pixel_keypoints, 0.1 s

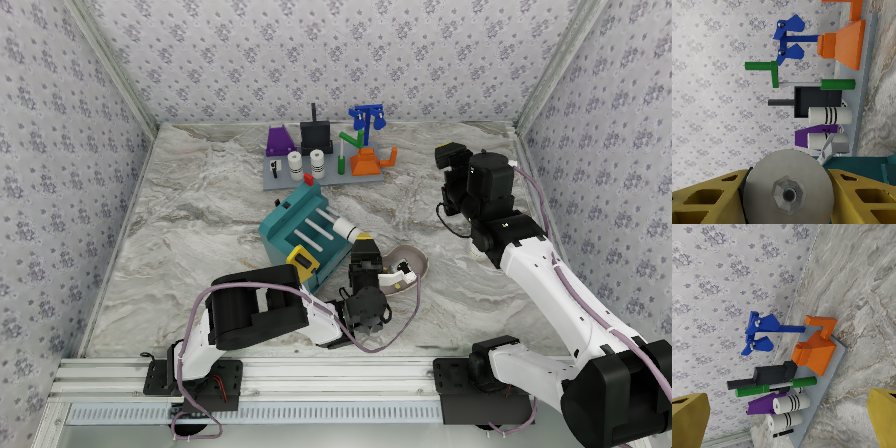R 231 -112 770, -12 -54 83, 31 77 55, 80. L 59 39 808, -2 -87 50, 2 50 87, 36. Camera 855, -1 -50 -86

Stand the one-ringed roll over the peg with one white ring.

R633462500605388498612452502 L545622481541545464541538502
